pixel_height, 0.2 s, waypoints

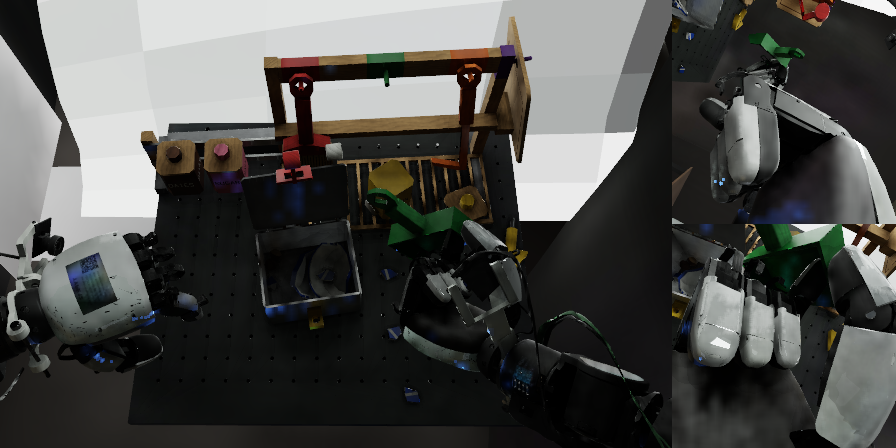R 126 651 298, 40 21 89, 69 -71 -14, 2, tips 52 92 70, 52 65 74, 28 80 14, 41 79 -2, 54 79 -14. L -184 659 194, 58 74 -35, 78 -36 51, 37, tips 39 -105 75, 39 -42 77, 23 -73 15, 37 -72 0, 53 -72 -12. Camera 851, -2 90 43, 100 2 0

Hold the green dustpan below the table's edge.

R469262182498498479498t500500500i500500500 L178333197488488492498t500499500i500500500
